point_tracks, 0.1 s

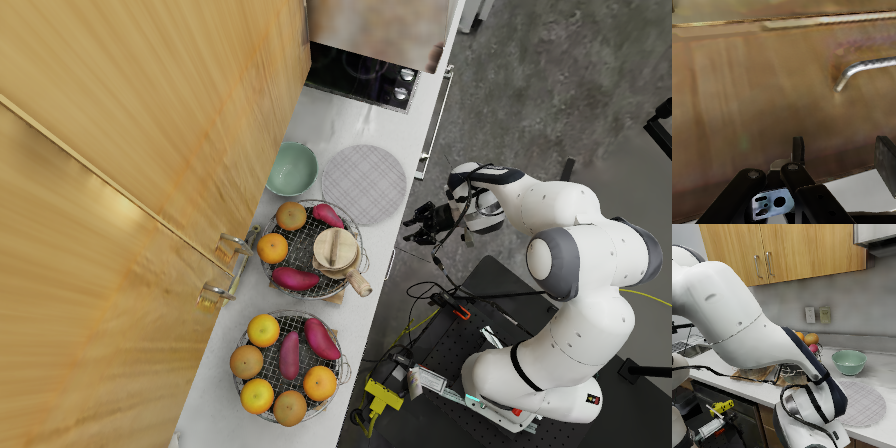R 215 22 1406, -73 31 61, -9 84 -54, 49. Camera 1510, 0 -27 -96
0: (442.0, 218.7, 1.333)
1: (407.4, 221.7, 1.424)
2: (407.2, 241.2, 1.387)

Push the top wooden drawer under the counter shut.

0: (447.2, 222.5, 1.307)
1: (411.6, 221.3, 1.409)
2: (412.7, 252.4, 1.350)
